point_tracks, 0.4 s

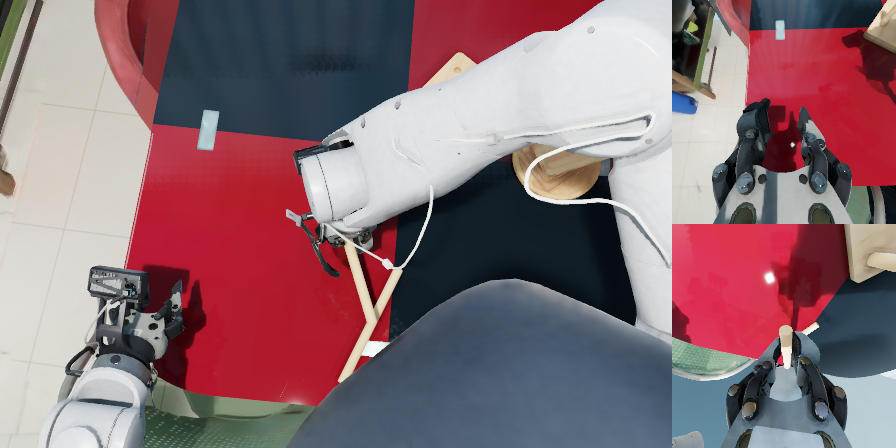R 18 22 906, 0 28 96, 96 -28 8, 14. L -255 93 874, 10 -63 77, 99 11 -3, 35. Camera 997, 0 -27 -96
0: (349.4, 214.9, 0.790)
1: (336.8, 241.4, 0.904)
2: (358.2, 235.1, 0.907)
10: (133.6, 352.5, 0.782)
11: (181.3, 289.5, 0.873)
12: (144.3, 285.1, 0.875)

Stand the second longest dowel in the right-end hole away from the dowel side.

0: (372.6, 180.4, 0.779)
1: (357.7, 201.9, 0.896)
2: (370.2, 197.8, 0.898)
10: (133.7, 352.5, 0.782)
11: (181.6, 289.5, 0.874)
12: (144.2, 285.1, 0.875)
